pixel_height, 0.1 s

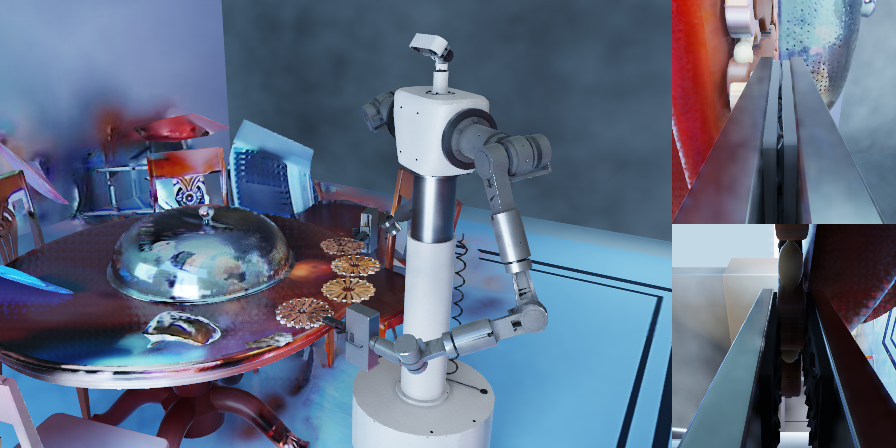R 83 878 2210, -39 1 -92, 0 100 1, 6. L -23 865 1567, -72 0 70, 1 -100 0, 0. Camera 882, 0 34 94, 100 0 0

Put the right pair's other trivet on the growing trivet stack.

R358241004500500500494 L330321019500500499500
